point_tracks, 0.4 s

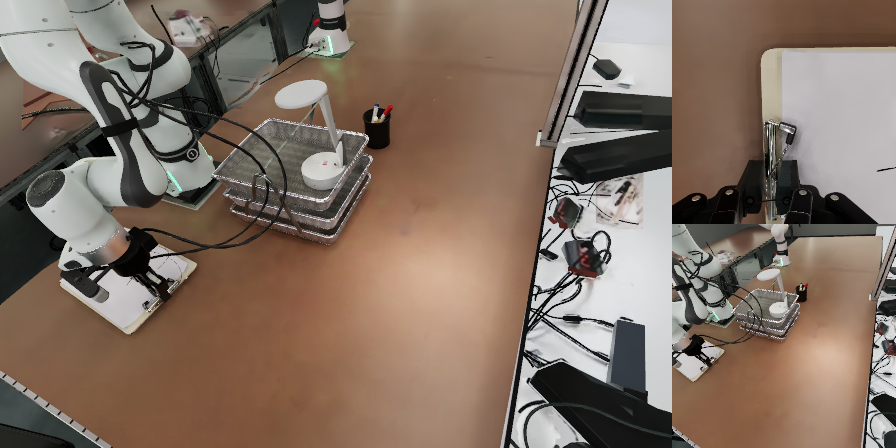R -424 166 884, 11 67 74, -85 -32 42, 10. Camera 739, -12 -67 -74
0: (133.9, 263.7, 0.796)
1: (163.8, 295.5, 0.878)
2: (155.8, 290.6, 0.890)

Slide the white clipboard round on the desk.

0: (110.1, 274.6, 0.784)
1: (140.1, 305.9, 0.867)
2: (137.1, 300.4, 0.878)
